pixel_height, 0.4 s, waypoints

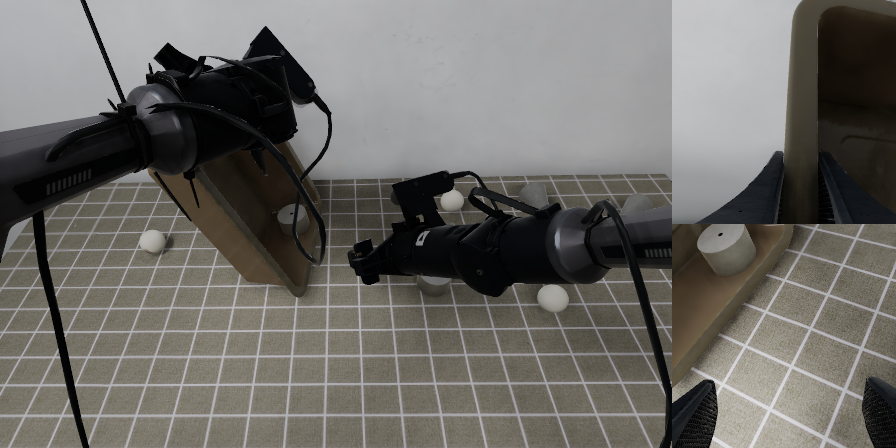R 47 457 380, -42 69 59, 88 14 46, 74. L -172 264 466, -48 42 77, 60 80 -6, 14. Camera 535, -2 72 69, 100 3 0

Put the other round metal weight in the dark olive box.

R461294062521526490501 L204101271500500500486
